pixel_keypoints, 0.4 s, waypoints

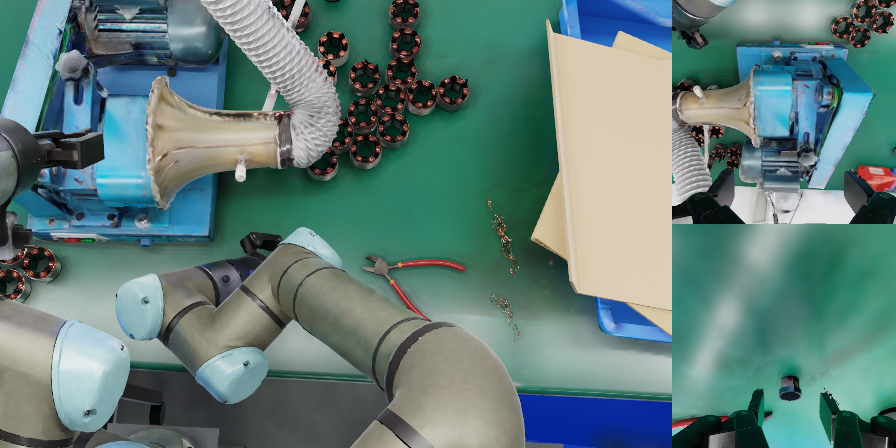R -43 65 1246, 62 -13 78, -46 -86 22, 48. L -307 -91 888, 2 -25 97, -100 -1 1, 87. Camera 1256, 0 -25 -97

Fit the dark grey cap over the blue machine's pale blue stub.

R421587514485593513466539512
